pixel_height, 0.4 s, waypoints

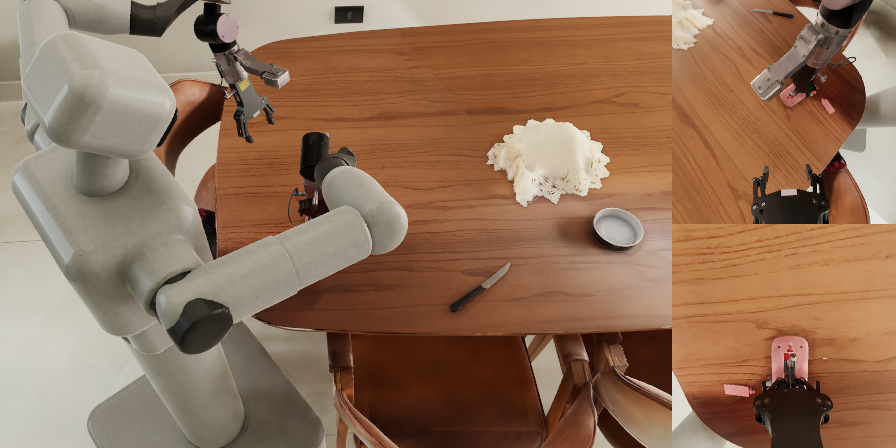R -44 1130 844, 0 99 15, 100 0 -4, 0. L -182 1005 1015, 27 94 -21, -60 0 -80, 70. Camera 1162, 0 81 59, 100 0 0

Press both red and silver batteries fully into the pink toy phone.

R320212043500500500500 L259128157500500500501
